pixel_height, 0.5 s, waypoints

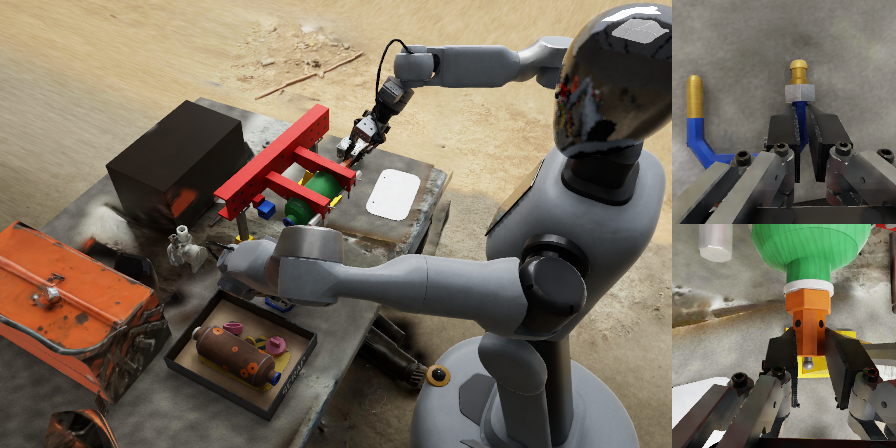R 39 982 1074, -52 82 -25, -78 -33 53, 20. L -98 1172 767, 30 91 29, 83 -10 -55, 10. Camera 1189, 1 75 66, 100 -1 0

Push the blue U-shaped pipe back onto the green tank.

R348163205500500499480 L292304015499500501490
